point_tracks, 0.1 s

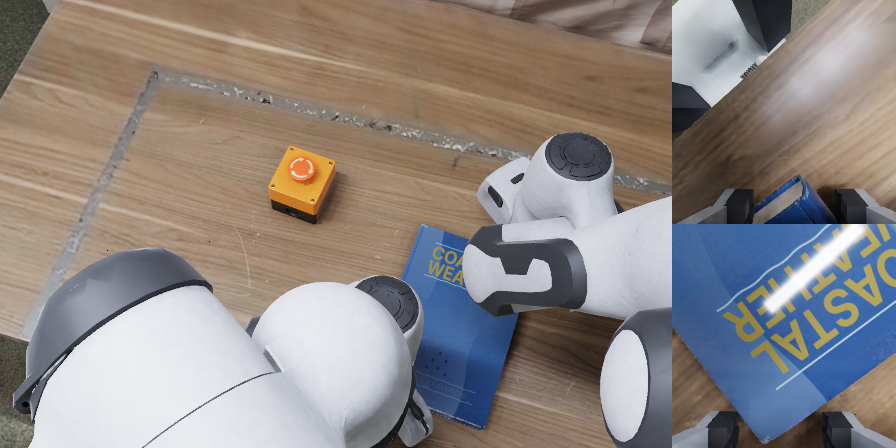R 260 48 1102, 2 43 90, -53 -76 37, 46. L 47 202 1033, 0 43 90, -54 -76 37, 45. Camera 1038, 0 -44 -90
0: (544.6, 221.5, 0.993)
1: (540.4, 277.8, 1.090)
2: (510.8, 240.6, 1.114)
10: (376.6, 353.7, 0.925)
11: (358.7, 360.1, 1.045)
12: (386.6, 401.7, 1.021)

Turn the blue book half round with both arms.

0: (536.4, 208.0, 1.013)
1: (533.4, 265.0, 1.109)
2: (501.3, 231.0, 1.132)
10: (388.5, 355.8, 0.929)
11: (367.2, 363.8, 1.048)
12: (399.0, 403.0, 1.025)
